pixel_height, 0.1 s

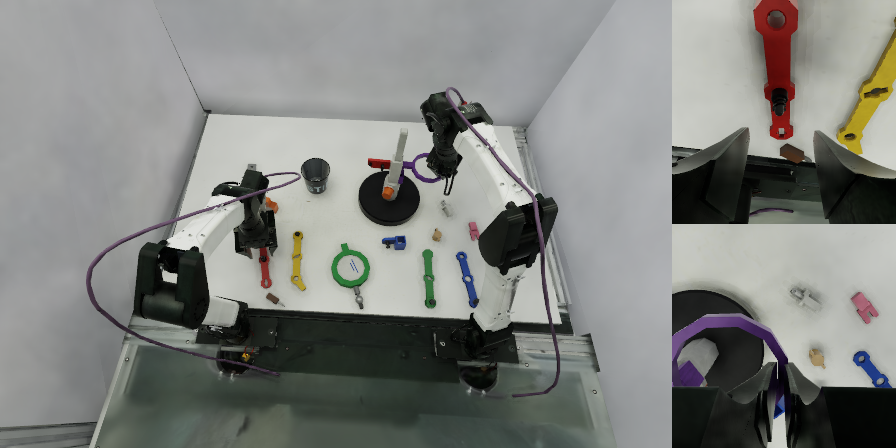R 283 739 547, 35 87 34, 79 -8 -60, 8. L -204 859 374, -1 99 10, 99 0 16, 52. Camera 930, 0 88 47, 100 0 0

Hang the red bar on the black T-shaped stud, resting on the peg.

R443173193496503495492 L261251071500500500501
